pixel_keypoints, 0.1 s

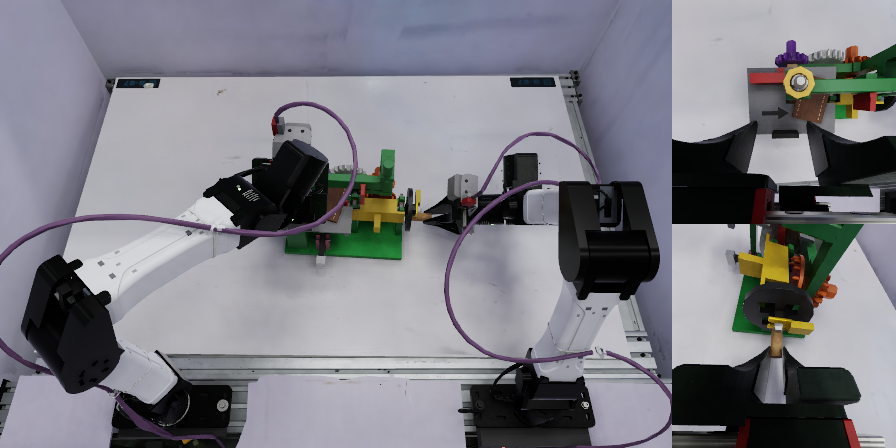R 184 -15 1028, -95 1 33, 9 -96 27, 16. L -71 -40 913, 9 -28 95, 99 7 -7, 72. Camera 955, -2 -48 -88

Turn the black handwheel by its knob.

R656471491592479492593464488 L448494500487469500433464500
